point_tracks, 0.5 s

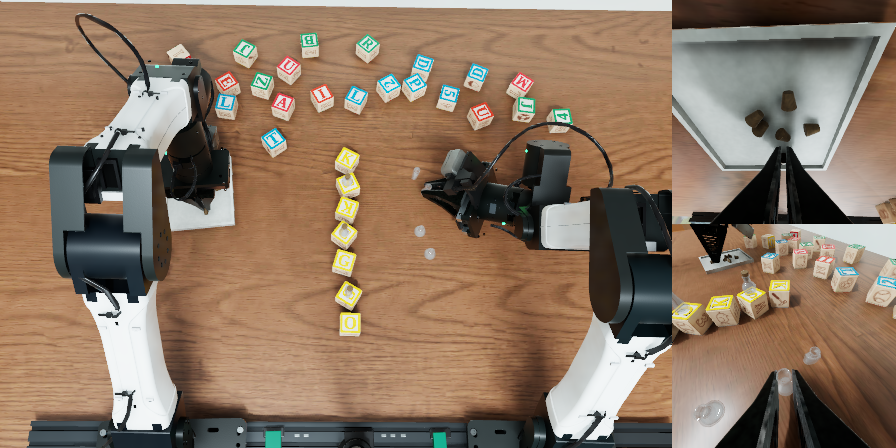R 151 -53 919, -83 -20 51, 41 -86 32, 14. L -208 -34 921, 0 55 83, 100 -6 4, 7. Camera 877, 2 -34 -94
0: (505.1, 205.0, 0.857)
1: (427.0, 199.9, 0.913)
2: (434.5, 182.0, 0.924)
10: (188.7, 153.5, 0.821)
11: (213.7, 202.4, 0.921)
12: (196.5, 203.5, 0.920)

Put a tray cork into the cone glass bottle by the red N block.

0: (505.0, 205.2, 0.858)
1: (427.4, 199.5, 0.915)
2: (434.1, 183.5, 0.925)
10: (186.8, 147.7, 0.808)
11: (211.3, 196.1, 0.910)
12: (195.3, 197.1, 0.909)
